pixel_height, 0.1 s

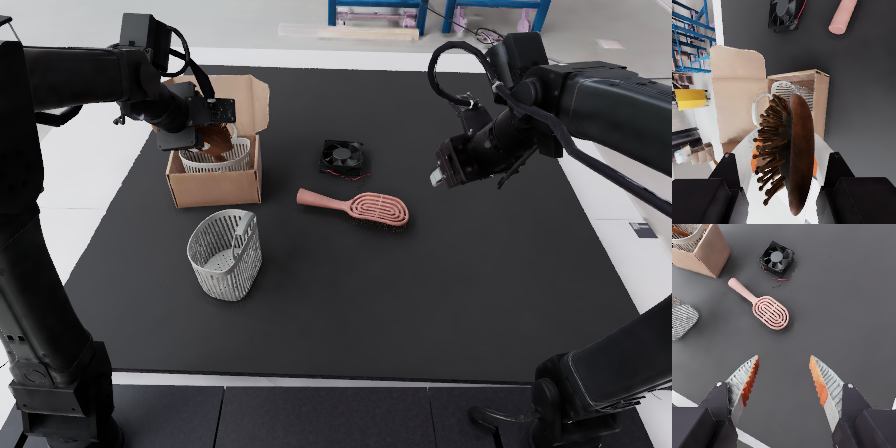R 190 423 544, -23 83 50, 91 0 41, 57. L -226 437 672, 20 73 65, 8 65 -76, 42. Camera 627, 1 70 71, 100 -2 0

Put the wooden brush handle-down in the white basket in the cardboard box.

R455174204500500500501 L201139175498500498458
